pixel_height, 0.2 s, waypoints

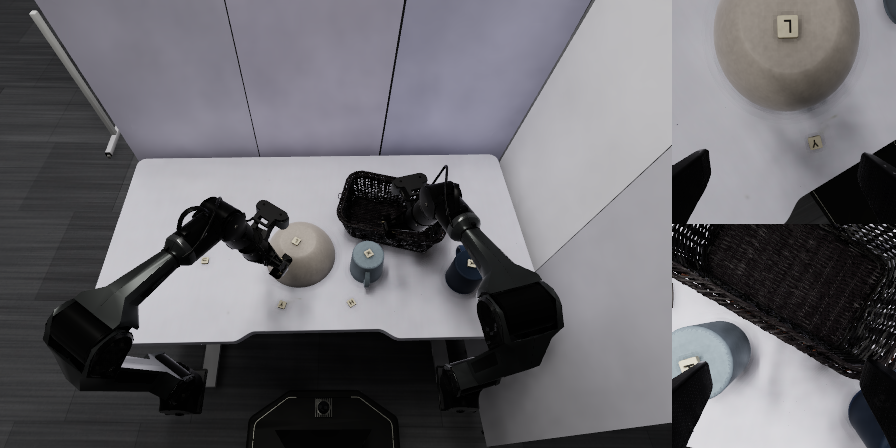R 177 778 481, -9 94 31, 96 1 27, 99. L -159 782 395, 10 98 17, 83 1 -56, 99. Camera 946, 0 85 53, 100 0 0

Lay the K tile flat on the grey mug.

done
